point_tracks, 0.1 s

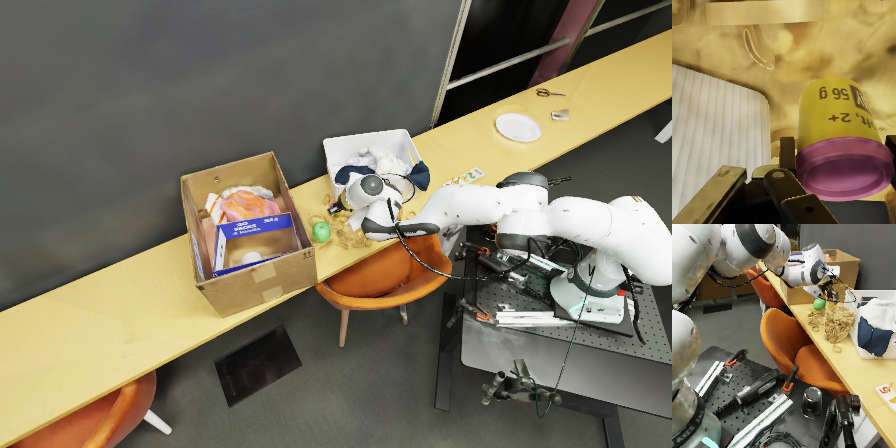R 4 -62 1352, -31 16 94, -80 49 -35, 52. Camera 1151, 0 -59 -81
0: (347.3, 201.4, 1.239)
1: (344.1, 203.9, 1.364)
2: (329.7, 212.6, 1.339)

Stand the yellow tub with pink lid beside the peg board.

0: (348.2, 198.4, 1.226)
1: (340.6, 203.8, 1.344)
2: (334.2, 207.6, 1.333)
